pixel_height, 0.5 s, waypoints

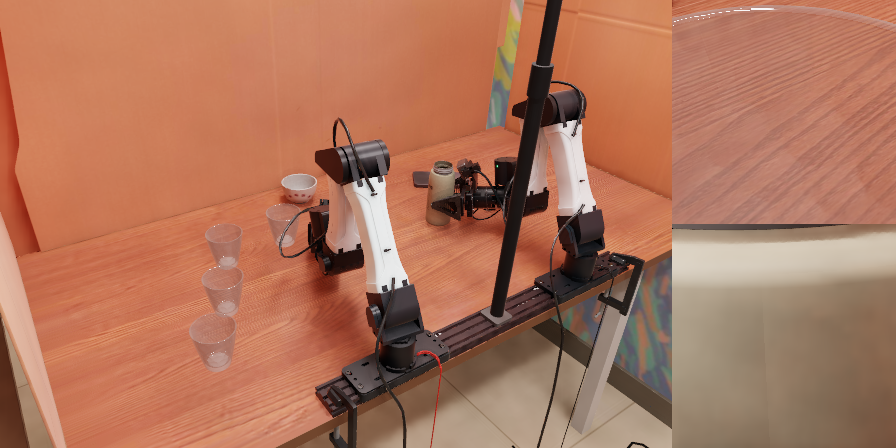R 269 711 1302, -94 15 30, 30 2 95, 91. L -2 743 1190, 8 28 96, 100 0 -9, 72. Camera 782, 0 52 85, 100 0 0

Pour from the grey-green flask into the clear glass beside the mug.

R440197071 L341217032498504500493
